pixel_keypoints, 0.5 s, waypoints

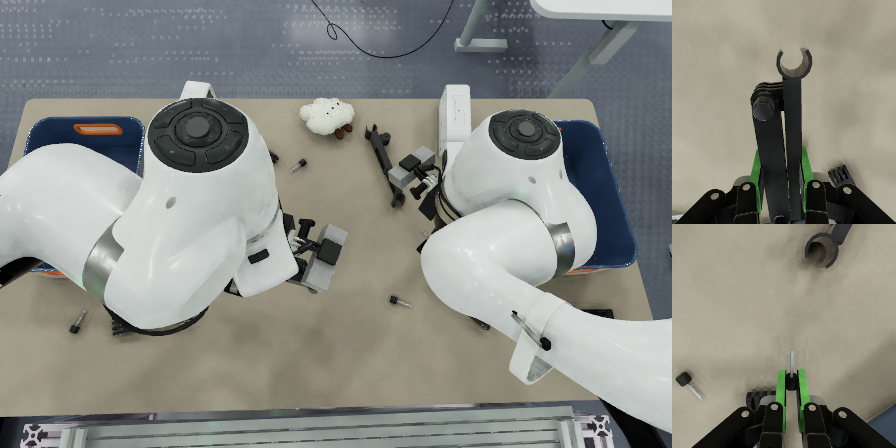R 179 34 711, -3 34 94, 74 -63 25, 13. L -114 55 604, -3 34 94, -28 90 -33, 33. Camera 717, 3 -33 -94

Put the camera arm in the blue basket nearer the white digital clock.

R585505516564538519575538508 L285440430327502453322486434
